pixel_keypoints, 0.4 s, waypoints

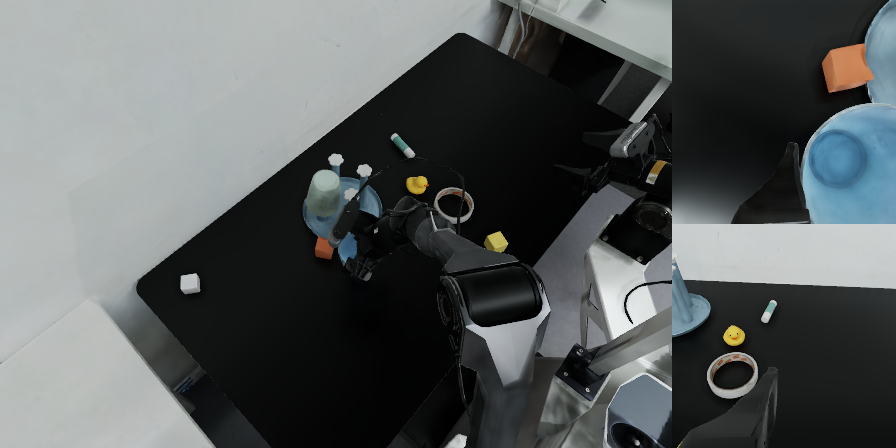R 469 -137 882, -62 -37 69, 71 -63 31, 100. L 40 59 896, -38 29 88, 42 -79 44, 71. Camera 885, 0 -52 -86

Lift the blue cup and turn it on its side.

R799404474715425475742389504 L553506423544495434536555458
